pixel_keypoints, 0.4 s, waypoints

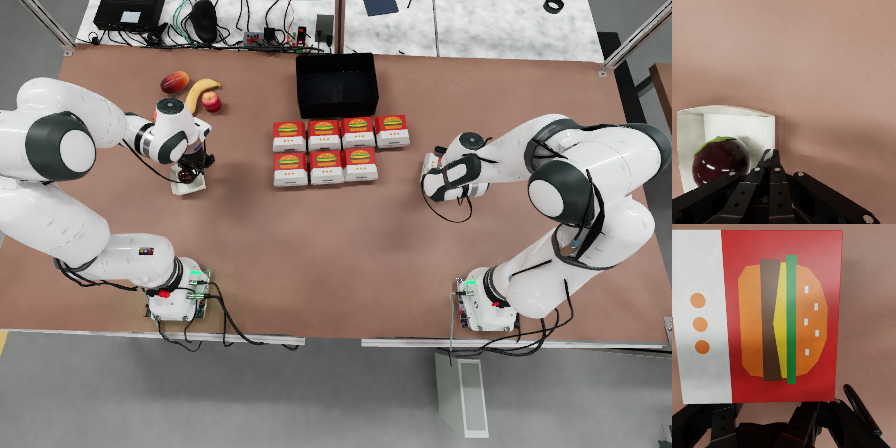R 375 -122 1217, 1 31 95, 96 25 -9, 60. L -508 -198 1201, -16 35 92, 95 -21 24, 3. Camera 1133, 1 -30 -95

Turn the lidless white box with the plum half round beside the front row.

R617428492594451488617446498 L367406485376429487373428490
